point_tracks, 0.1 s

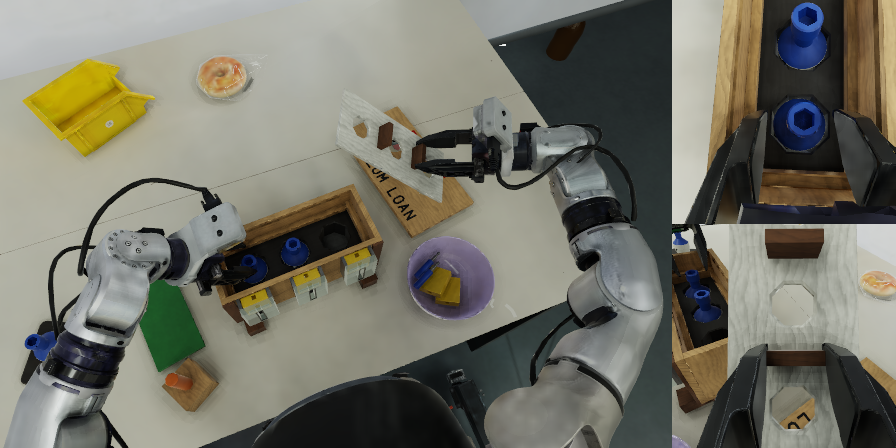R 121 -94 597, -96 -1 29, 12 -93 36, 32. L -128 49 610, 59 8 81, 42 83 -38, 38. Camera 688, 0 -42 -91
0: (519.5, 151.8, 0.562)
1: (423.6, 171.7, 0.588)
2: (425.4, 138.7, 0.606)
10: (166.5, 257.7, 0.513)
11: (251.0, 277.0, 0.599)
12: (237.0, 241.4, 0.621)

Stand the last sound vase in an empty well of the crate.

0: (480.7, 154.9, 0.539)
1: (389.7, 182.2, 0.588)
2: (388.7, 168.5, 0.594)
10: (143.5, 262.9, 0.485)
11: (239.2, 277.6, 0.569)
12: (221.8, 238.1, 0.591)
